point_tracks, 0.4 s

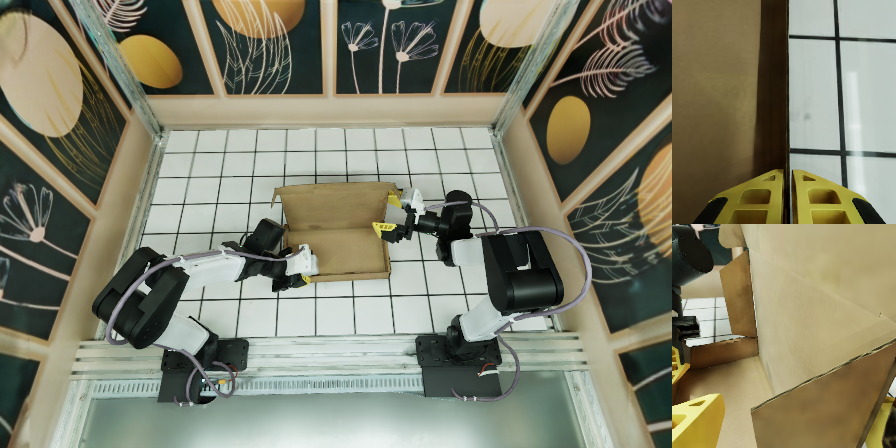R 111 -30 918, -95 -22 21, 29 -86 41, 72. L -77 141 966, 66 34 67, 6 86 -50, 2. Camera 951, 1 -49 -87
0: (429.2, 222.9, 0.893)
1: (376.1, 228.2, 0.899)
2: (385.2, 196.6, 0.937)
10: (270.9, 265.6, 0.885)
11: (306.5, 281.8, 0.960)
12: (306.3, 274.0, 0.971)

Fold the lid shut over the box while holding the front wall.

0: (428.7, 227.8, 0.891)
1: (375.7, 234.8, 0.902)
2: (384.2, 200.6, 0.927)
10: (270.9, 265.5, 0.885)
11: (306.5, 281.5, 0.961)
12: (306.3, 274.3, 0.971)
